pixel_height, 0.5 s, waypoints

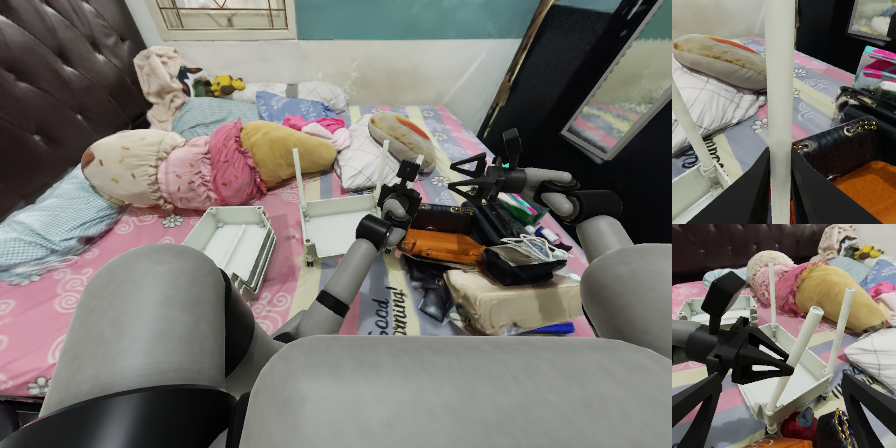R 291 316 466, -91 15 38, 39 1 92, 89. L 205 392 508, 53 19 83, 84 2 -54, 14. Base. Camera 644, 0 72 69, 100 0 0

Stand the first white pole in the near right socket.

R454176328500500500500 L404195251519499486486 B500500500
